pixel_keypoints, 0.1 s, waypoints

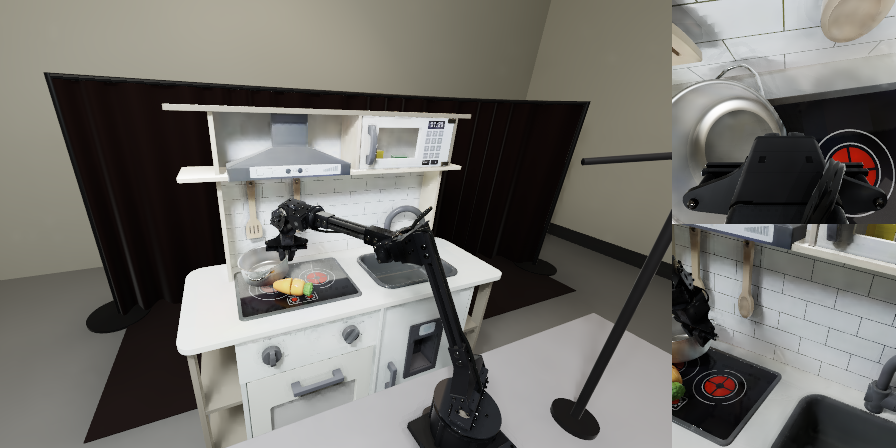R -123 78 710, -15 68 71, 97 -4 24, 7. Camera 396, 3 -93 -37

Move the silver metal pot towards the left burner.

R451506508447555508455554506
